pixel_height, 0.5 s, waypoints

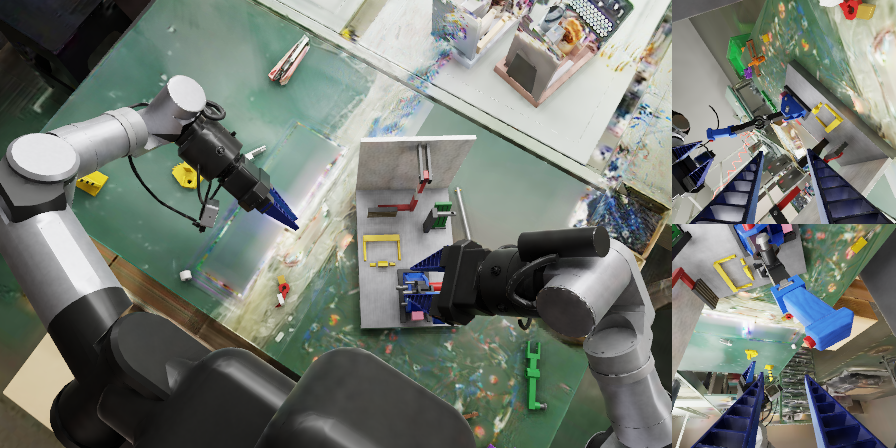R 122 833 146, -53 84 14, -26 0 -97, 42. L -79 933 276, 66 52 -54, -13 78 61, 45. Camera 1130, 0 96 28, 100 0 0

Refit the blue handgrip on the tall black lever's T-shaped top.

R415293313529447473501 L292223195499499500501
